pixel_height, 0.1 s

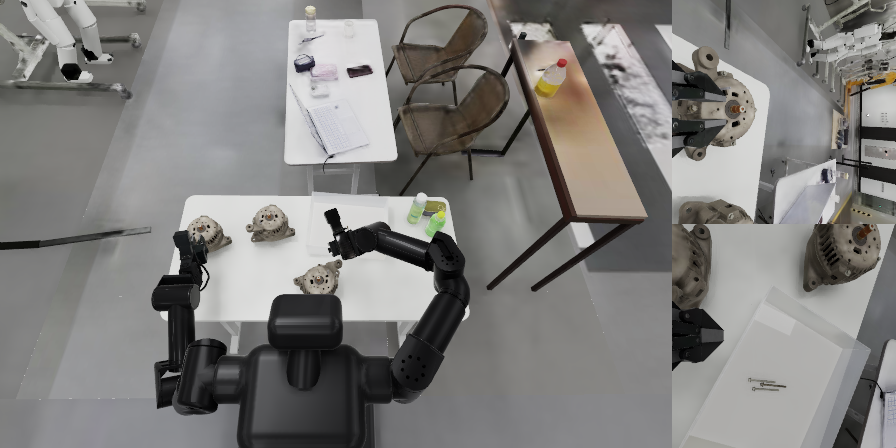R 31 1260 609, -16 91 38, 91 -1 41, 0. L -476 1226 618, -18 47 86, 98 1 20, 19. Camera 1430, 2 87 49, 100 -3 0

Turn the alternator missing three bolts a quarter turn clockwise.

R332251185499494500500 L197240204500500500501
